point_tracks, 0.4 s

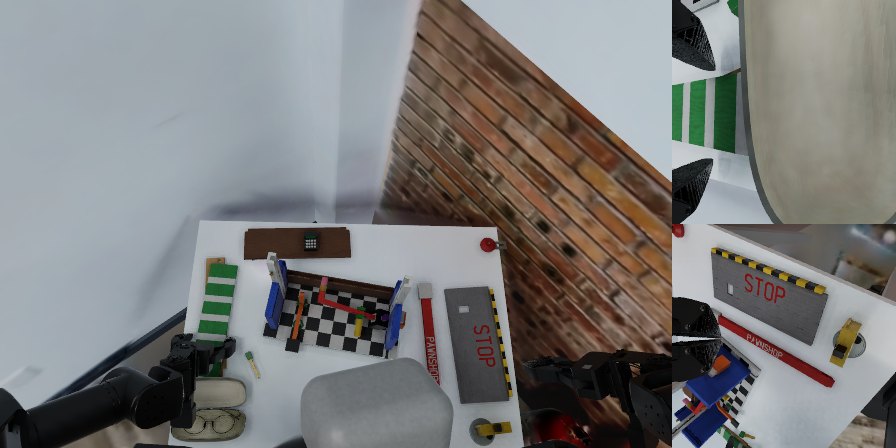R 392 290 1017, -56 12 82, -78 27 -57, 0. L -307 275 1223, 3 -11 99, -100 -8 2, 85. Camera 1248, 2 -41 -91
0: (585.8, 373.7, 0.919)
1: (531.4, 364.5, 1.023)
2: (525.9, 368.7, 1.011)
10: (195.9, 354.3, 1.103)
11: (189.6, 334.6, 1.224)
12: (232.1, 338.1, 1.222)

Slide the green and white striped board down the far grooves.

0: (585.8, 373.7, 0.919)
1: (531.4, 364.4, 1.023)
2: (525.9, 368.7, 1.011)
10: (196.5, 353.9, 1.103)
11: (201.4, 335.6, 1.223)
12: (221.2, 337.3, 1.222)
